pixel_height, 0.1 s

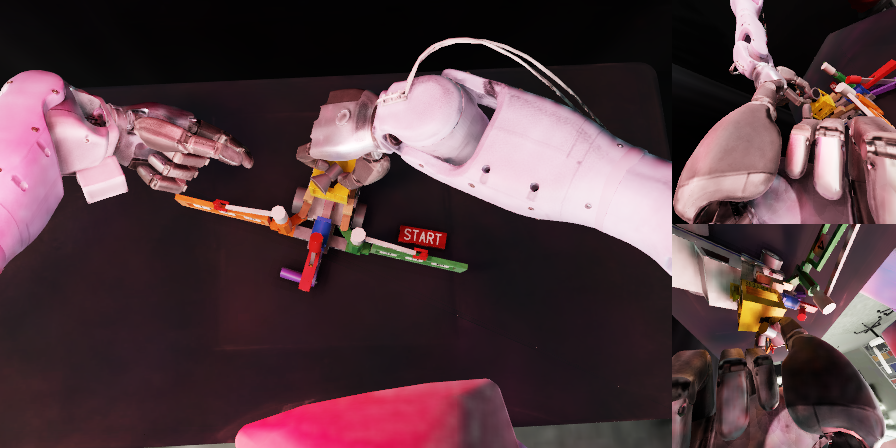R -3 776 235, -8 99 -7, 80 2 -60, 17, tips -49 -76 197, -45 -100 197, -28 -75 101, -8 -76 93, 11 -84 84. L -122 695 222, 89 3 -45, 8 97 24, 47, tips -52 67 197, -51 124 197, -28 79 97, -7 80 91, 12 87 82. Camera 946, 0 98 20, 100 0 0

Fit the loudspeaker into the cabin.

R333172170509488494499 L237163251500500500503t500500500i500500500m500500500r500500500
